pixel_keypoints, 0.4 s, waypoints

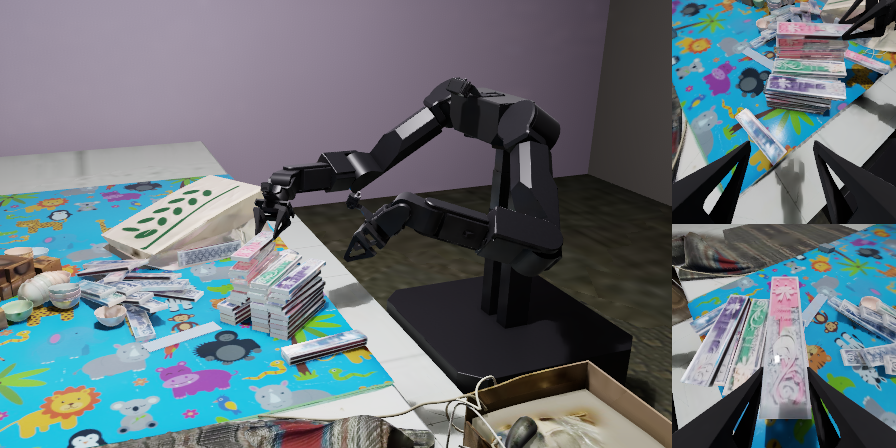R -188 26 1869, -23 83 -50, -96 -10 28, 48. L 40 64 1634, -68 60 43, 28 -32 90, 72. Camera 853, 0 -94 -34

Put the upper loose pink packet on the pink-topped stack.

R443466500441522503421519500 L553495500522531498512550502
